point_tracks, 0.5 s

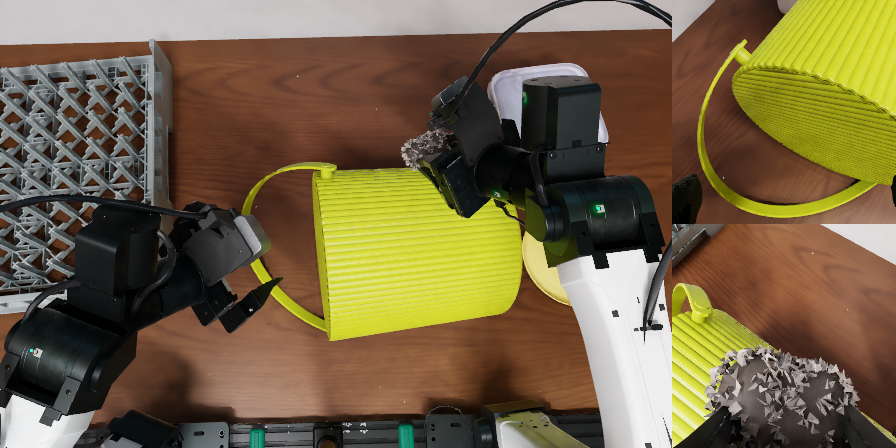R 123 -83 629, -48 -28 83, 76 -61 23, 44. L -100 33 617, 60 -26 75, 56 81 -16, 91. Camera 885, 0 -32 -95
0: (512.0, 175.9, 0.530)
1: (418.1, 171.0, 0.622)
2: (455.2, 140.8, 0.637)
10: (167.4, 286.8, 0.527)
11: (277.4, 289.8, 0.608)
12: (228.2, 214.1, 0.626)

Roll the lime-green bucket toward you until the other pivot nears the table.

0: (544.2, 148.0, 0.548)
1: (455.1, 142.8, 0.645)
2: (490.1, 122.1, 0.658)
10: (167.4, 286.9, 0.527)
11: (277.4, 289.9, 0.608)
12: (228.3, 214.1, 0.626)
